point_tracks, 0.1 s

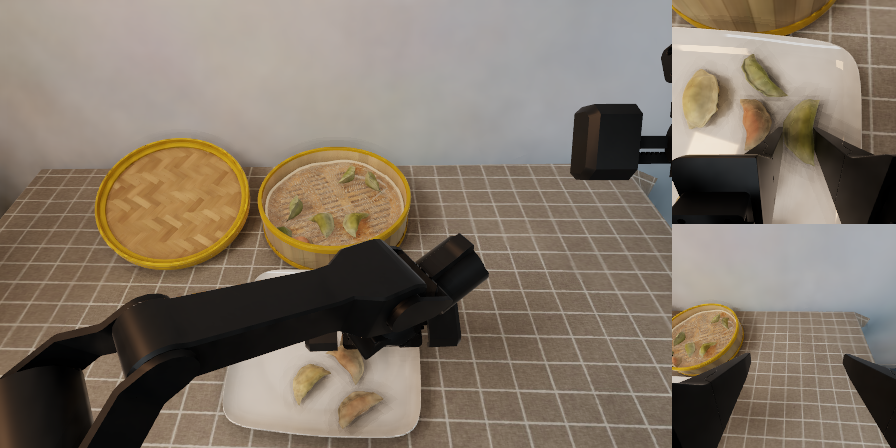R 298 -77 413, 1 -14 99, 100 0 -1, 86. L 56 144 571, 1 30 95, 100 -4 0, 24. Camera 545, -3 -69 -72
0: (748.0, 140.3, 0.294)
1: (578.2, 148.0, 0.414)
2: (683.7, 147.3, 0.412)
10: (385.4, 321.0, 0.456)
11: (391.8, 326.5, 0.571)
12: (360.6, 327.6, 0.571)

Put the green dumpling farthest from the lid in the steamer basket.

10: (387.9, 308.3, 0.426)
11: (390.5, 316.9, 0.540)
12: (364.5, 317.9, 0.540)
